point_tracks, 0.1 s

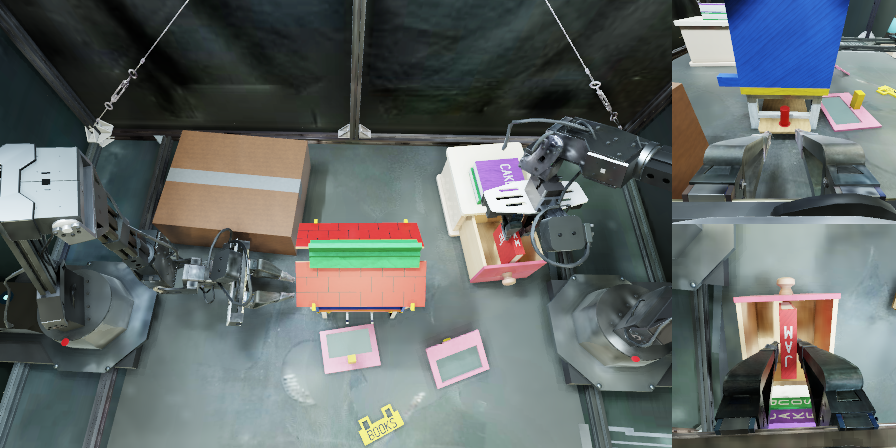R 313 17 723, 4 63 77, -100 9 -2, 15. L -89 119 770, 96 12 25, 0 90 -44, 21. Camera 792, -1 -42 -91
0: (536.4, 185.9, 0.630)
1: (523.6, 233.0, 0.723)
2: (503.8, 234.9, 0.723)
10: (222.5, 282.0, 0.740)
11: (287.8, 298.3, 0.761)
12: (288.9, 276.9, 0.779)

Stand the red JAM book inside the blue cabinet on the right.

0: (546.9, 169.0, 0.589)
1: (527.5, 221.1, 0.683)
2: (515.6, 222.3, 0.682)
10: (222.7, 282.0, 0.740)
11: (287.9, 298.7, 0.761)
12: (289.1, 276.7, 0.779)
